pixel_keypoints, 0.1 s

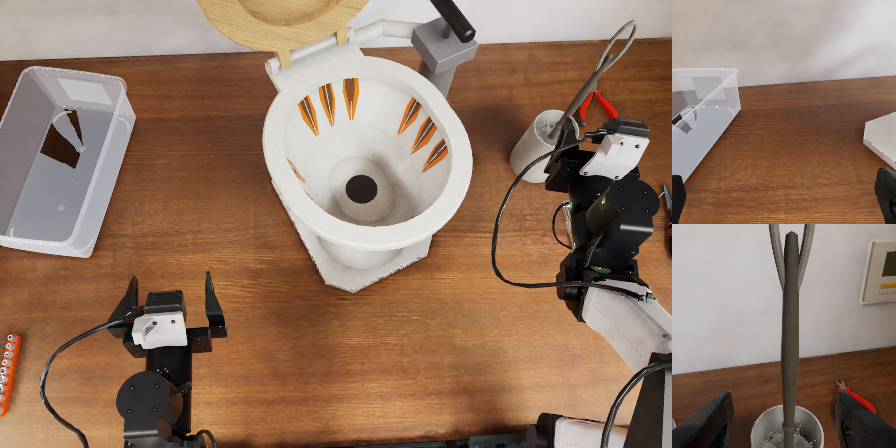R 353 -134 789, 13 -88 46, 99 14 -2, 52. L -222 80 756, -11 -87 48, 99 -6 11, 94. Camera 901, 1 -38 -92

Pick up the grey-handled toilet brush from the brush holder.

R756424521727318524770327523 L334720500
